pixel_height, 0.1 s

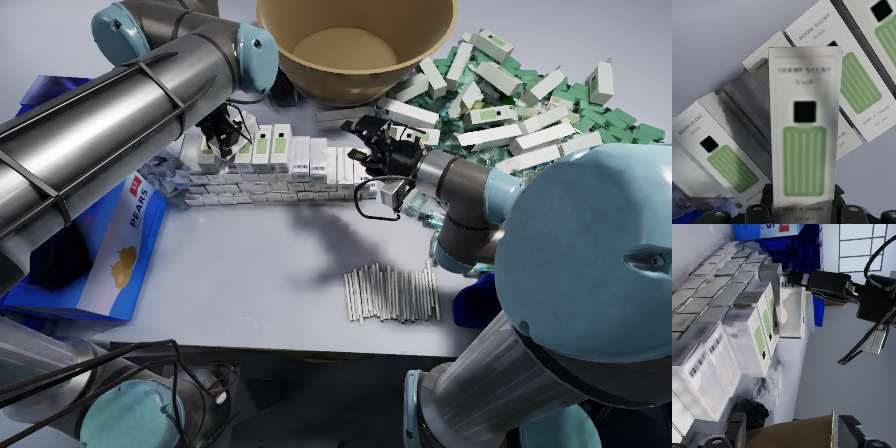R 18 511 424, -75 27 61, -20 -96 17, 67. L -265 556 445, -16 96 -21, 79 0 -62, 38. Camera 750, -2 91 42, 100 2 0

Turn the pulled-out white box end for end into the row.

R349140238500500500501 L218152193500478500462
